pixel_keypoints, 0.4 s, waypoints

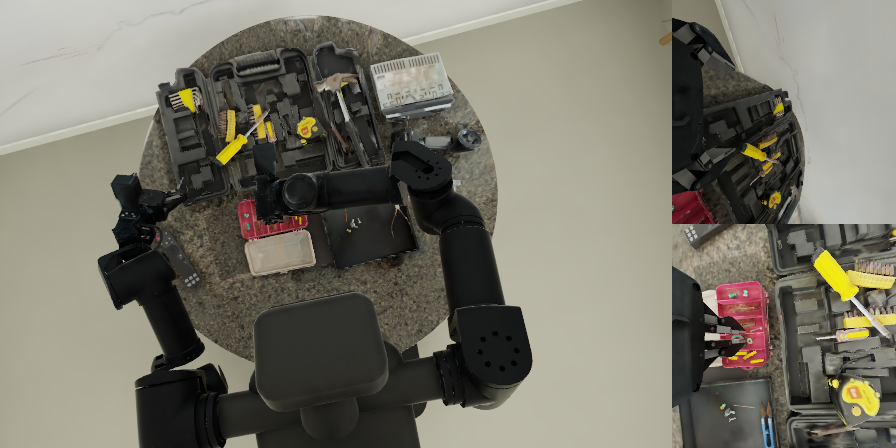R -143 -41 1193, -1 6 100, 99 -13 1, 8. L -411 -116 1136, 9 -76 64, 99 10 -2, 107. Camera 1270, 0 -7 -100

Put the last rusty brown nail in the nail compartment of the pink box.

R510476520504483518513482518
